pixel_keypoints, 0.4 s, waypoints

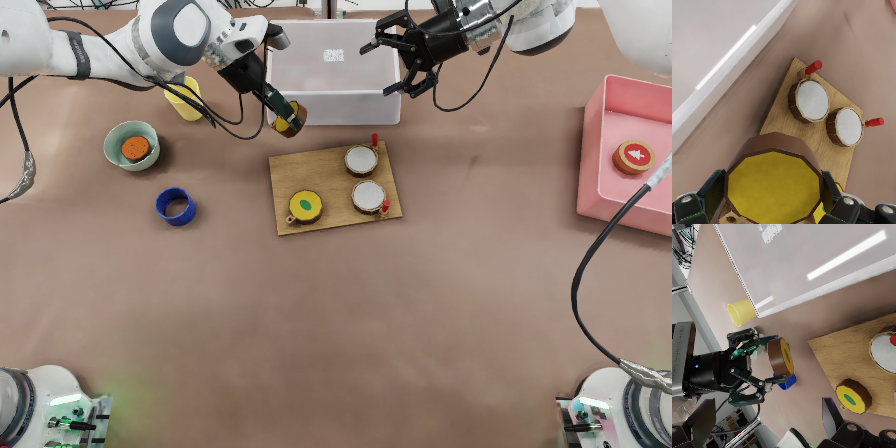R 69 -280 795, -84 28 47, 53 63 57, 84. L -97 -217 888, 54 50 68, 48 48 -73, 75. Camera 867, 0 -37 -93

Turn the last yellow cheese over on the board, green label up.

R565233527497194506502288484 L393240503449289436450281453
